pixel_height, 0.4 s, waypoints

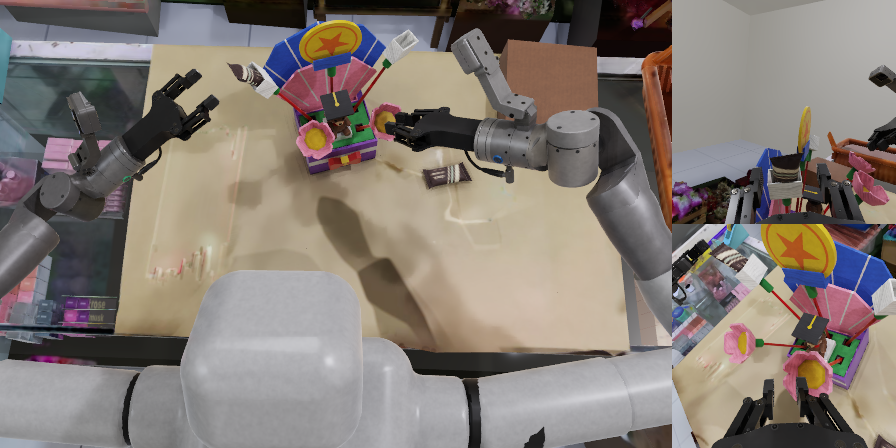R 84 765 400, -77 50 40, 61 36 71, 21. L -203 750 448, 78 -29 55, 53 -17 -83, 52. Camera 1040, -1 95 31, 100 1 0

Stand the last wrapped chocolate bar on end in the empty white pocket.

R401117275500500500501 L202089292501499499501
